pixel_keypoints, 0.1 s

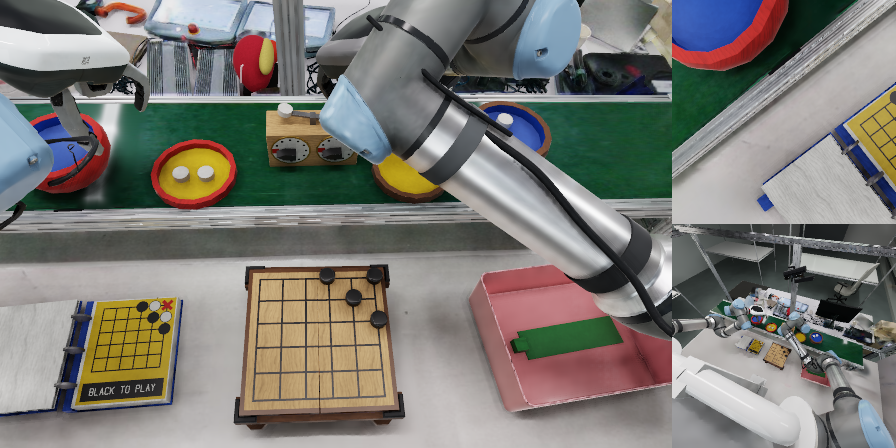R 12 -188 726, -32 65 69, -54 -72 43, 0, tips -37 122 191, -34 138 194, -24 122 123, -45 121 109, -64 116 91. L -298 -135 577, 20 60 78, 37 -78 50, 76, tips 37 86 203, 32 175 204, 26 121 120, 47 120 105, 66 113 87. Camera 623, 5 -53 -85

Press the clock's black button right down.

R549201429527322431512297447t500495504i500504503m500500500 L216226500303313503254390496t500500500i500500500r500500500l500500500
